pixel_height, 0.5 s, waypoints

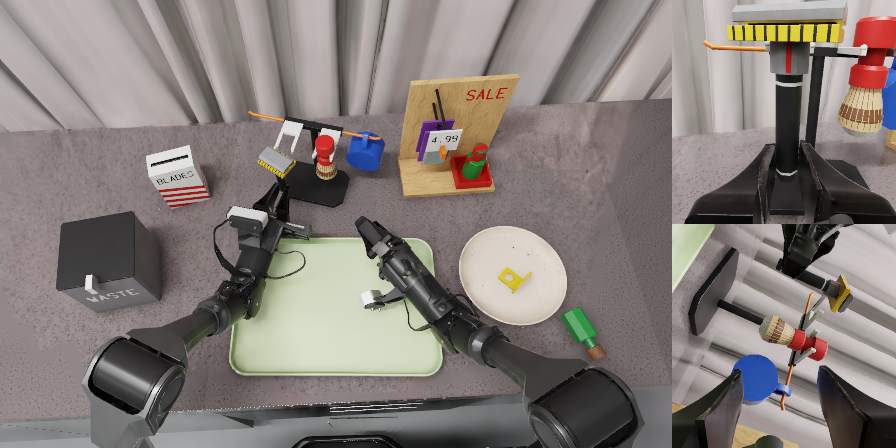R 42 736 372, -59 1 81, -36 -90 -25, 51. L -118 760 461, 26 1 96, 96 -2 -26, 15. Camera 848, -2 89 46, 100 2 0

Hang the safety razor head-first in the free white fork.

R368227113500500500501 L282191093503501501485
